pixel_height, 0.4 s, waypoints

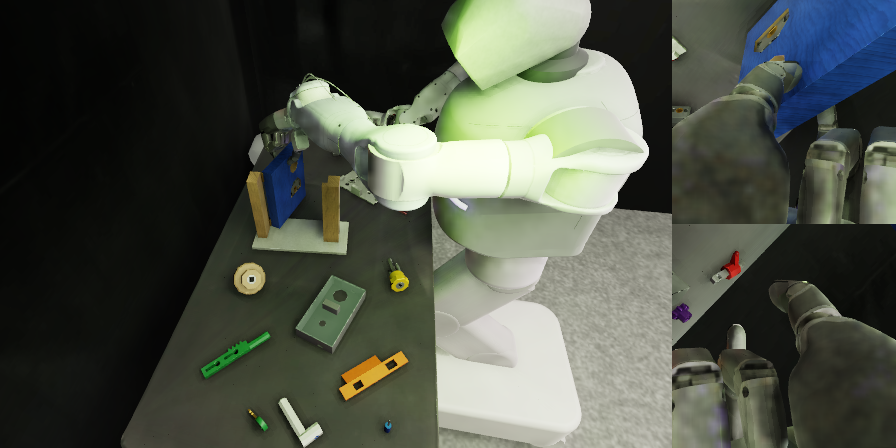R 22 735 1112, -77 58 -26, 28 -6 -96, 37, tips -53 -67 200, -50 -112 199, -29 -73 101, -9 -76 96, 11 -84 87. L -142 623 845, -14 98 -12, -91 -8 42, 26, tips -44 79 195, -45 115 195, -23 80 98, -2 81 92, 15 86 84. Camera 826, 0 72 70, 100 0 0

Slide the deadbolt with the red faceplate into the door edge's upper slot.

R356139058510523478503t500500500i500500500 L283160203500500500474t500500500i500500500m500500500
